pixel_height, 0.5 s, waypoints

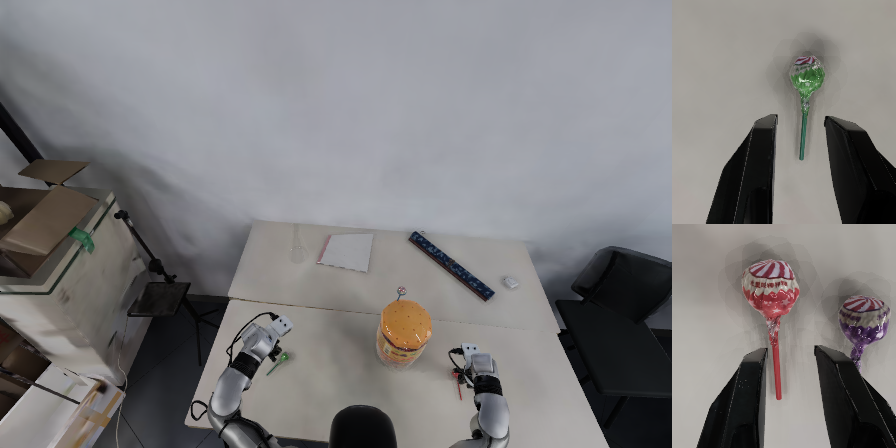R 426 1023 322, 3 99 17, 100 -1 -6, 20. L -153 972 391, 24 95 21, 70 -2 -71, 21. Camera 1064, 2 72 69, 100 -3 0

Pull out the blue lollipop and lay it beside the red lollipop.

R457353166549484502509 L276349092500500500501
